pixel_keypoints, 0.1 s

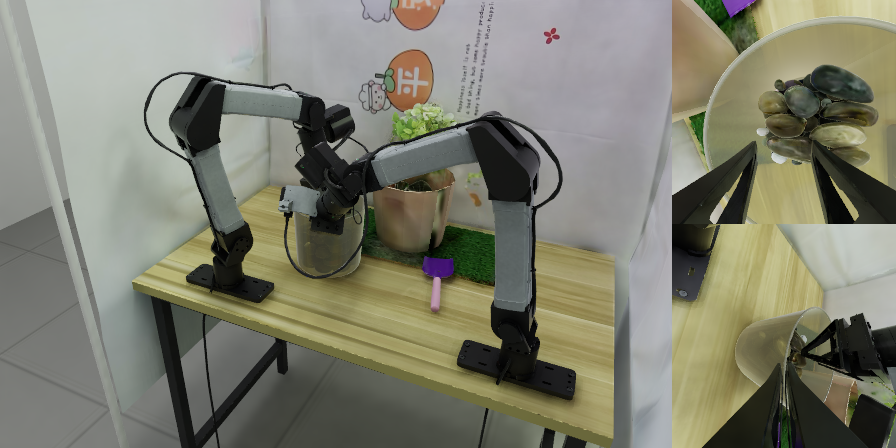R -35 -11 1129, -27 24 93, 12 -95 28, 7. L -6 -44 1238, 27 86 43, -60 50 -62, 57. Camera 676, 0 -88 -47

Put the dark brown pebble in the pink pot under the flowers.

R498470501484500501484487500 L481403498485487495507461499
